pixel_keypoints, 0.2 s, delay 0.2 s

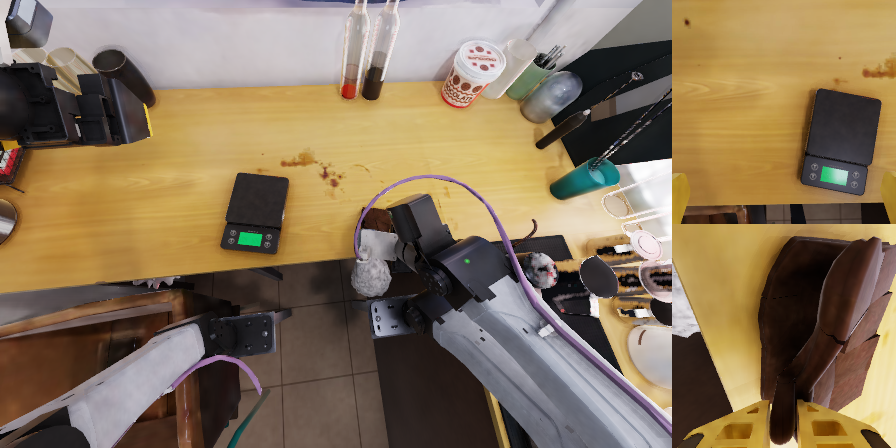R 138 37 522, -4 -10 99, 4 -99 -10, 9. L -288 -115 267, -9 -20 98, 99 -9 7, 93. Camera 544, 6 -31 -95

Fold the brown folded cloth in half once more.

R578545517558531512559518512 L111294500
